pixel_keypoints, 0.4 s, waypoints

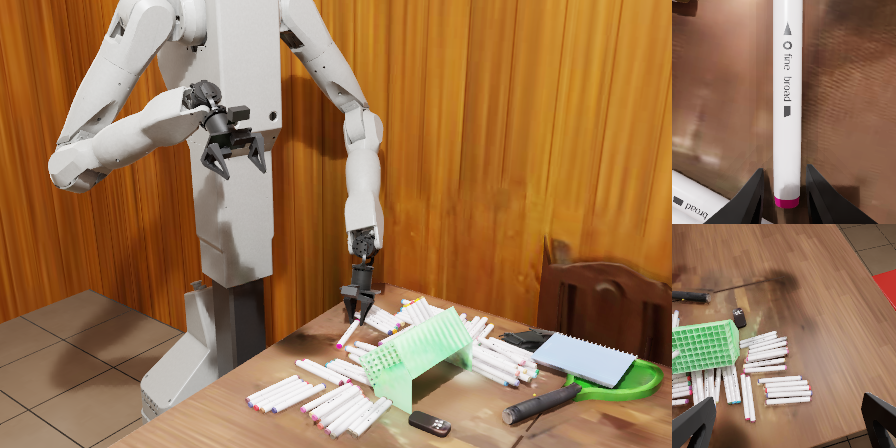R -198 -115 1477, 49 80 -35, -79 23 -57, 89. L 58 271 1900, -12 99 1, -93 -12 34, 26. Base. Head 8 66. Camera 920, 0 -94 -34

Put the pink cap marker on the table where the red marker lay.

R386360500431414500388428500 L525580498511640499528645498 B500500499 E500500
